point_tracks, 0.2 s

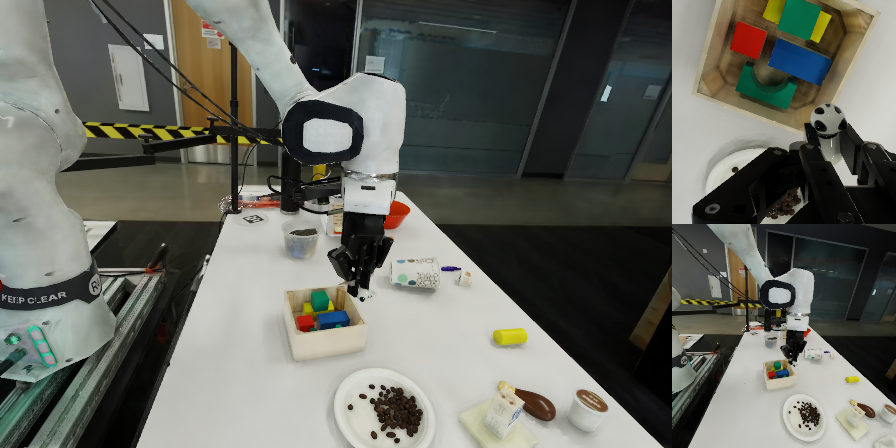R 40 112 587, -6 92 39, 77 -20 60, 23. Camera 463, 9 -91 -40
0: (364.4, 225.2, 0.541)
1: (349.3, 290.4, 0.574)
2: (366.8, 282.8, 0.600)

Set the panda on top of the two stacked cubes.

0: (390.1, 233.7, 0.518)
1: (375.0, 297.7, 0.561)
2: (383.0, 293.9, 0.573)
